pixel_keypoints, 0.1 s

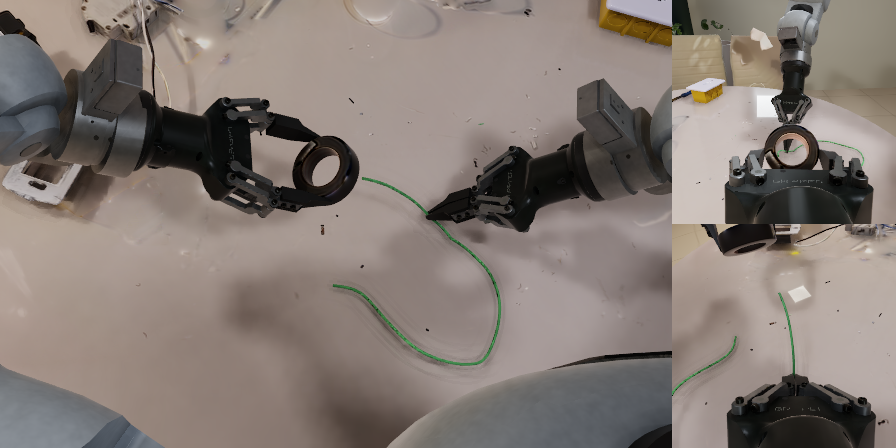R 106 -11 966, -78 25 58, 16 -81 56, 2. L -15 -52 843, 85 15 51, 10 90 -42, 65. Camera 868, 15 -43 -89

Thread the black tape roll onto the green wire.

R692441501590494499592475497 L371378504490445512486384492
